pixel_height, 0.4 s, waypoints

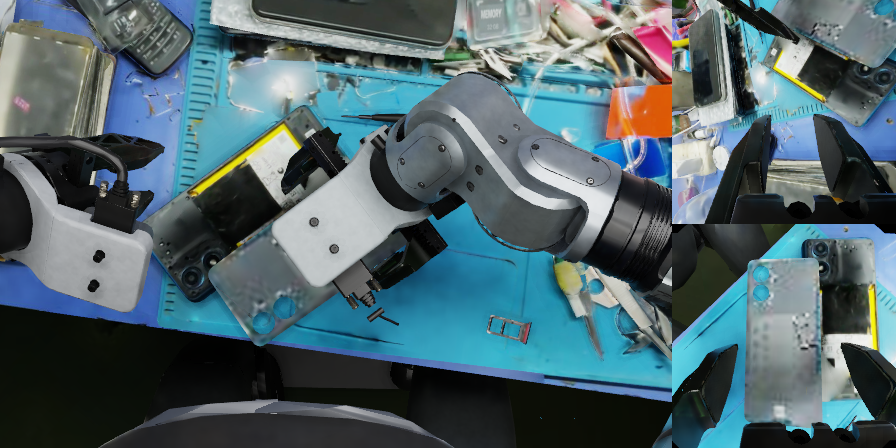R 9 654 6, -44 83 -33, -58 1 81, 80. L -115 600 43, 59 77 23, -29 48 -83, 31. Camera 697, 2 100 2, 100 -2 0

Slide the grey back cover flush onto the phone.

R325245026513502508502 L144176097500500500499
